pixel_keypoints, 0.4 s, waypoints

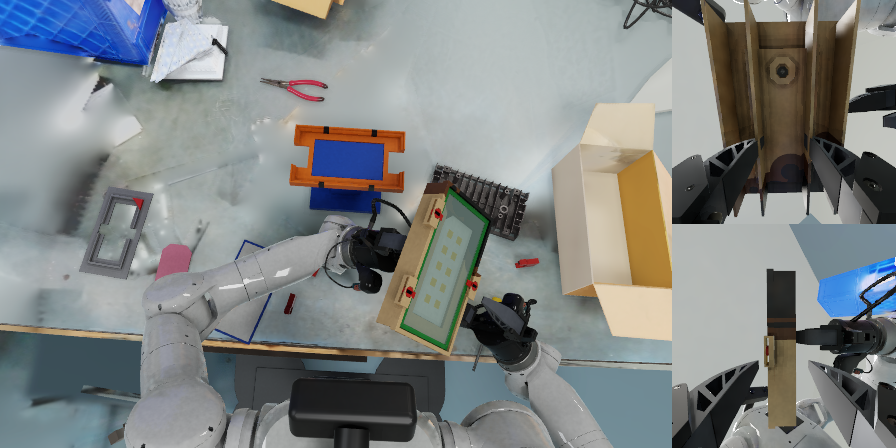R 215 129 738, -62 -61 -49, -60 -4 80, 60. L 152 50 703, 60 4 -80, 71 44 56, 59. Camera 1038, 0 -31 -95

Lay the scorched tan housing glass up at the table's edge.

R658660478644611477605599474 L545538500605556484590541516
